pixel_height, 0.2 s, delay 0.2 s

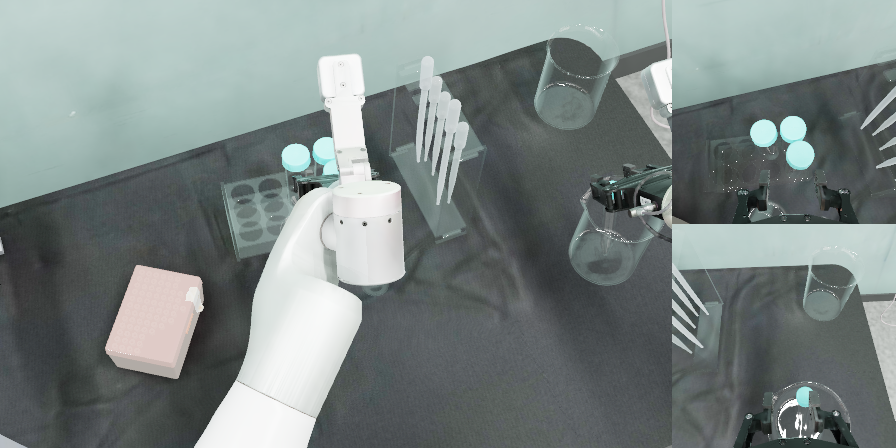R 317 873 591, -23 69 69, 94 -2 33, 34. L -3 879 596, -13 70 71, 99 4 14, 44. Camera 1048, 0 85 52, 100 0 0

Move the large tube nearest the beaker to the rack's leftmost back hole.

R534233166526469499501 L340161153494490501501
